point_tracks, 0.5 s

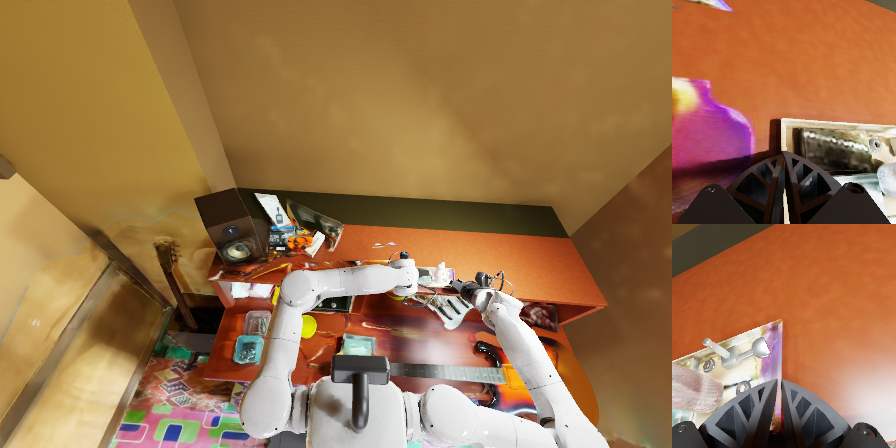R 449 226 1080, -12 -14 98, 90 41 16, 4. L 286 191 1110, 32 13 94, 94 -14 -30, 5. Camera 1251, 2 -63 -78
0: (474.2, 296.4, 0.962)
1: (452.7, 283.0, 1.078)
2: (458.1, 285.4, 1.082)
10: (407.2, 274.7, 0.997)
11: (413.2, 273.3, 1.106)
12: (406.7, 273.8, 1.113)

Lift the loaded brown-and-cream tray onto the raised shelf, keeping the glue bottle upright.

0: (473.1, 296.3, 0.968)
1: (452.3, 283.2, 1.085)
2: (456.7, 285.2, 1.088)
10: (407.0, 274.2, 1.001)
11: (412.5, 272.7, 1.111)
12: (407.3, 273.1, 1.117)
